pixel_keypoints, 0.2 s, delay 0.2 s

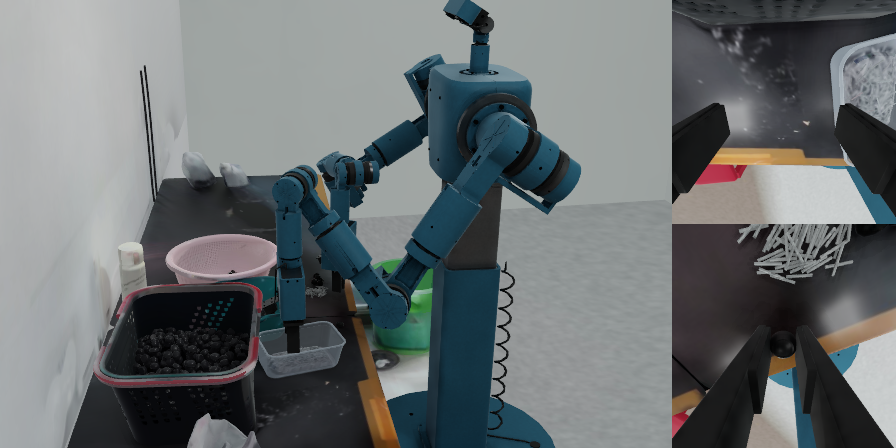R 6 157 1985, -1 94 35, 35 -33 88, 16. L -86 221 1518, 1 94 34, -12 -34 93, 72. Camera 863, 0 -94 -34

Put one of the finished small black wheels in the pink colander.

R498521498496589501499585494 L455584500455652500458685500
